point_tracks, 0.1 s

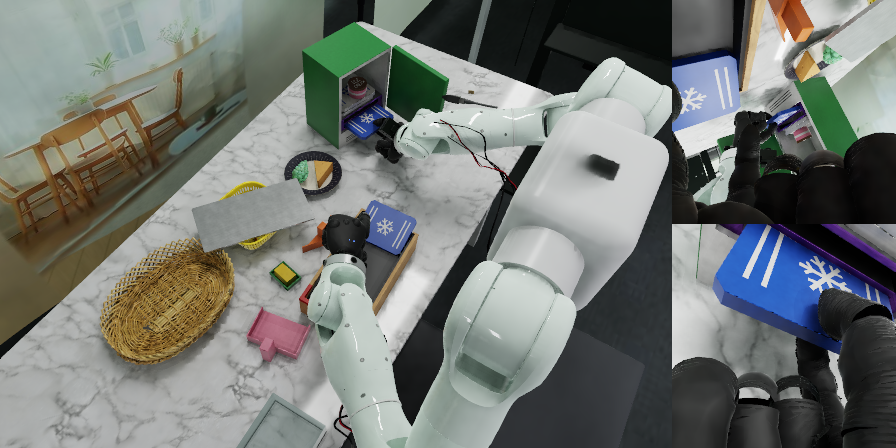R 109 -267 1418, -43 -76 49, 2 -55 -83, 8, tips 12 -132 194, 5 -151 184, -9 -130 105, 7 -131 92, 23 -123 99. L 35 34 1142, 11 17 98, -12 -98 18, 57, tips -43 109 208, -43 184 193, -21 130 100, -12 126 86, 11 123 92. Camera 1079, 0 -57 -82
0: (398.4, 155.5, 1.359)
1: (376.3, 128.0, 1.430)
2: (377.2, 120.6, 1.407)
3: (0.012, -0.132, 0.194)
4: (0.005, -0.151, 0.184)
5: (-0.009, -0.130, 0.105)
6: (0.007, -0.131, 0.092)
7: (0.023, -0.123, 0.099)
10: (347.2, 231.1, 1.025)
11: (350.3, 222.4, 1.149)
12: (354.6, 257.6, 1.135)
13: (-0.043, 0.109, 0.208)
14: (-0.043, 0.184, 0.193)
15: (-0.021, 0.130, 0.100)
16: (-0.012, 0.126, 0.086)
17: (0.011, 0.123, 0.092)

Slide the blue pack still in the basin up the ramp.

0: (396.6, 154.8, 1.361)
1: (374.7, 126.4, 1.429)
2: (375.3, 121.1, 1.412)
3: (0.011, -0.132, 0.194)
10: (347.2, 231.2, 1.025)
11: (350.2, 222.1, 1.150)
12: (354.7, 258.1, 1.135)
14: (-0.043, 0.183, 0.193)
